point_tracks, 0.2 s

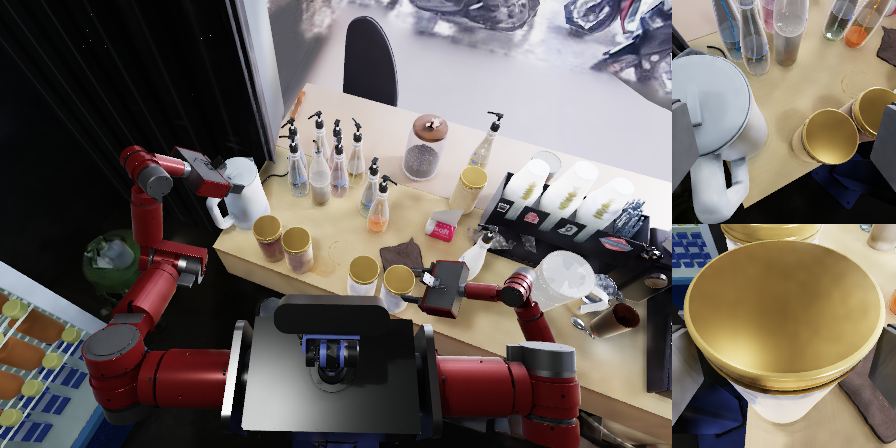R 216 173 1139, -76 0 64, 39 -79 47, 78. L -291 -123 1092, 51 6 86, 65 63 -43, 78. Camera 1232, 0 -51 -86
0: (451.6, 288.8, 1.061)
1: (406.4, 299.8, 1.116)
2: (416.7, 270.1, 1.162)
10: (194.0, 171.7, 0.989)
11: (239.5, 189.8, 1.072)
12: (220.2, 169.0, 1.113)

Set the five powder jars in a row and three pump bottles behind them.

0: (453.9, 290.0, 1.063)
1: (408.6, 300.9, 1.117)
2: (418.8, 271.2, 1.163)
10: (194.1, 171.8, 0.989)
11: (239.6, 189.8, 1.071)
12: (220.3, 168.9, 1.113)
